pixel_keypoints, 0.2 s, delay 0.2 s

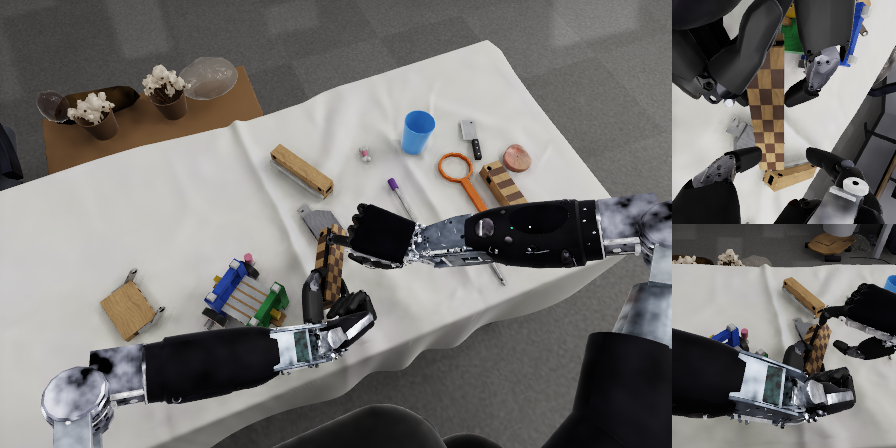R 11 40 697, -65 5 76, -69 -47 -55, 38, tips 28 11 145, 17 71 142, 2 26 75, -14 30 76, -32 34 79. L -5 88 705, -2 -73 68, 69 48 54, 29, tips -15 22 141, -5 74 136, 6 33 70, 22 35 69, 39 39 69. Camera 764, 1 -45 -89

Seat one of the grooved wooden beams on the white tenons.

R560537511518550513491525507t500500500i500500500 L498680500501584489492576511t500500500i500500500r500500500
